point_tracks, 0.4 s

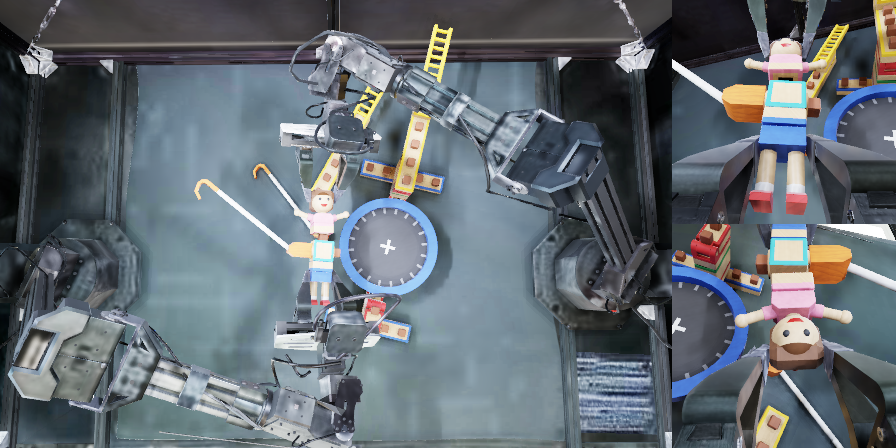R -22 -45 700, -13 92 37, -97 -5 -23, 35. L -24 82 687, -10 -84 54, 97 3 23, 30. Camera 853, -1 -11 -99
0: (332.1, 118.9, 0.656)
1: (339.0, 196.6, 0.707)
2: (305.1, 194.4, 0.694)
10: (327.5, 354.4, 0.623)
11: (335.9, 277.3, 0.693)
12: (304.3, 277.2, 0.681)

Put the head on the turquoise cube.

0: (323.8, 138.3, 0.652)
1: (324.4, 215.5, 0.695)
2: (311.8, 215.4, 0.690)
10: (331.6, 339.3, 0.625)
11: (327.9, 262.7, 0.688)
12: (315.2, 263.2, 0.684)
